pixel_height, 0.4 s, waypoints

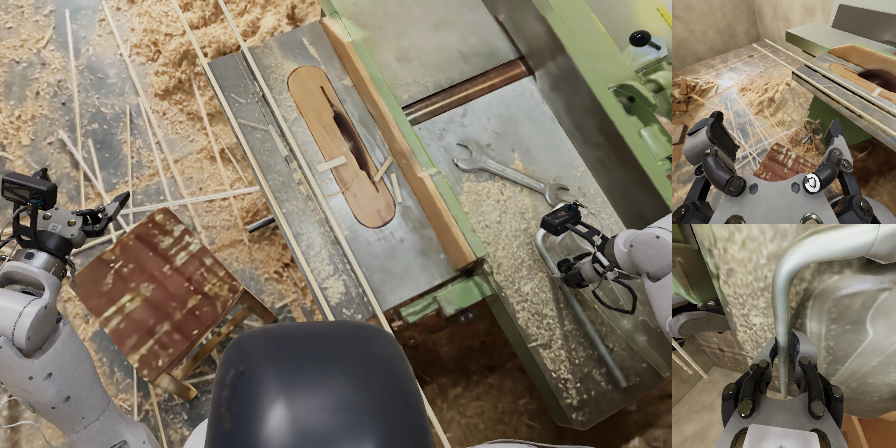R 490 970 170, -25 97 -5, 84 24 48, 17. L -353 842 299, 24 25 94, 97 -1 -24, 121. Camera 1002, 6 96 27, 100 -6 0

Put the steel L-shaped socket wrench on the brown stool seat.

R566276055497527539483
